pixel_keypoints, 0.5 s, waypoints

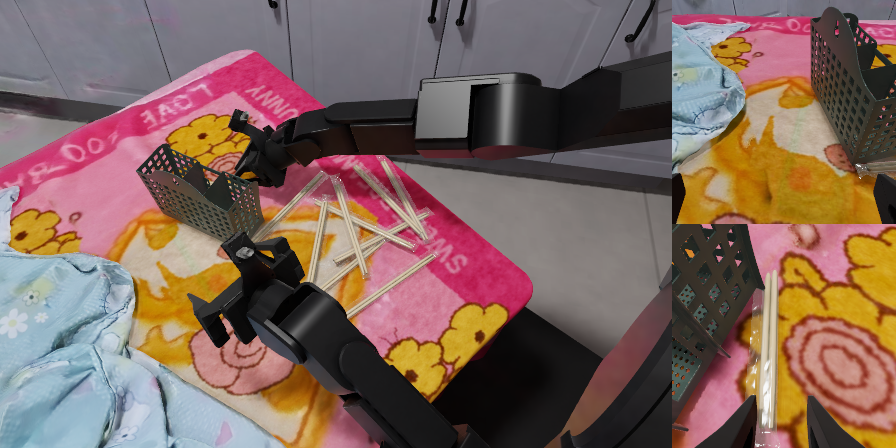R -177 -92 935, -80 33 51, 9 -77 63, 26. L -147 67 672, -71 -29 64, 66 -60 45, 99. Camera 739, 0 -57 -82

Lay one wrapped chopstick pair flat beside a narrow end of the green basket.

R450399514400453512405423515 L450627502423532501356618501
